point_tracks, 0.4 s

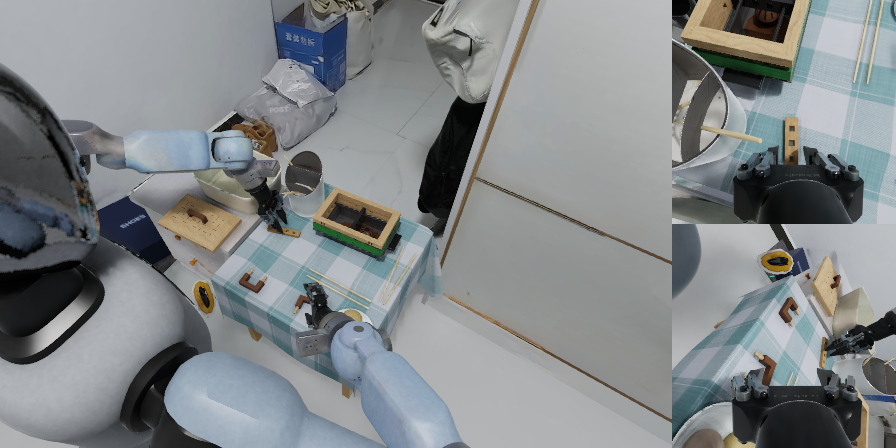R -73 184 1006, -37 -15 92, -5 -98 -18, 74. L -158 7 1241, 33 66 68, -26 75 -60, 35. Camera 1001, 0 -62 -78
0: (322.8, 317.2, 0.896)
1: (307.1, 318.0, 1.015)
2: (304.7, 281.2, 0.998)
10: (265.3, 198.5, 1.160)
11: (280.2, 233.3, 1.225)
12: (286.3, 219.5, 1.258)

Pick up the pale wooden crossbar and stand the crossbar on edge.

0: (322.7, 317.3, 0.896)
1: (307.1, 318.2, 1.015)
2: (304.6, 281.2, 0.998)
10: (265.9, 201.6, 1.169)
11: (280.6, 236.1, 1.234)
12: (286.7, 222.2, 1.267)
